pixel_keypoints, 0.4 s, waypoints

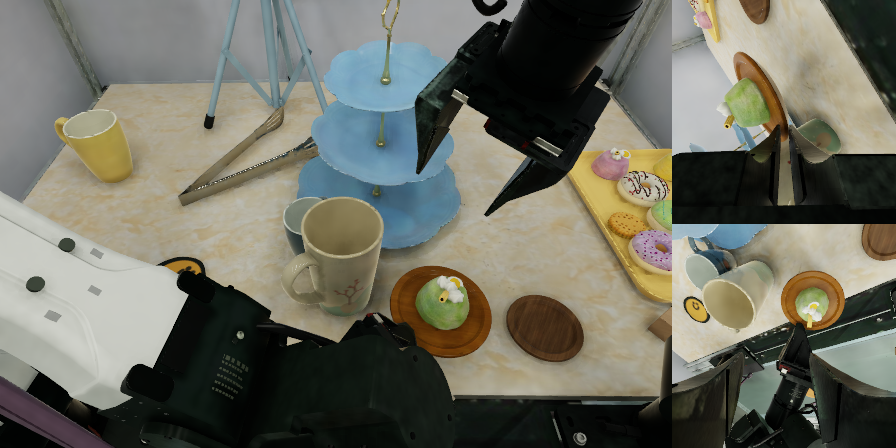R 107 -40 347, -8 47 88, 79 57 -23, 62. L 68 113 414, 65 6 76, -52 76 38, 8. Camera 477, -2 -68 -74

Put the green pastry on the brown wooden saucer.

R697254500584388502671471498 L486740604557711573567692582
